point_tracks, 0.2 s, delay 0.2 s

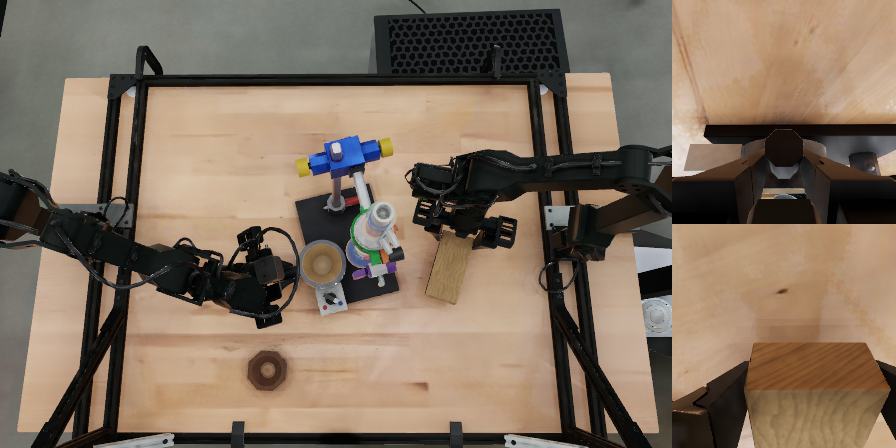R 234 34 909, 3 51 86, 95 26 -18, 60. L -90 95 903, 69 -2 73, -25 -95 20, 22. Camera 949, -1 -21 -98
0: (470.0, 208.3, 0.805)
1: (436.0, 236.0, 0.916)
2: (477.1, 246.9, 0.902)
10: (237.0, 280.1, 0.815)
11: (286.7, 262.7, 0.907)
12: (291.7, 283.7, 0.898)

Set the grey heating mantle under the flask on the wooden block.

0: (464.2, 197.3, 0.812)
1: (438.7, 227.1, 0.920)
2: (457.7, 234.3, 0.913)
10: (237.0, 280.1, 0.815)
11: (288.0, 268.2, 0.905)
12: (290.3, 278.2, 0.901)
